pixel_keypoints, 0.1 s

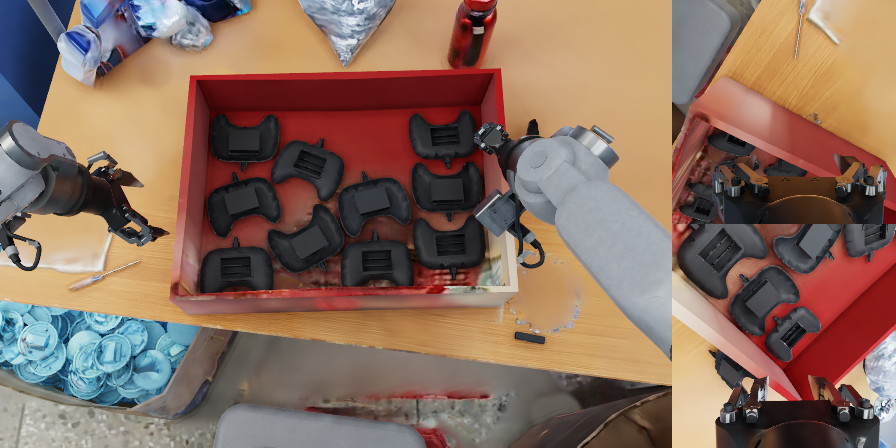R 235 -119 1032, -3 -25 97, -76 -63 -19, 45. L -273 -22 1024, 34 12 93, -51 -81 29, 88. Camera 1135, 0 -33 -94

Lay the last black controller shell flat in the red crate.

R698417514690429519648358504 L243457489283431491316522489
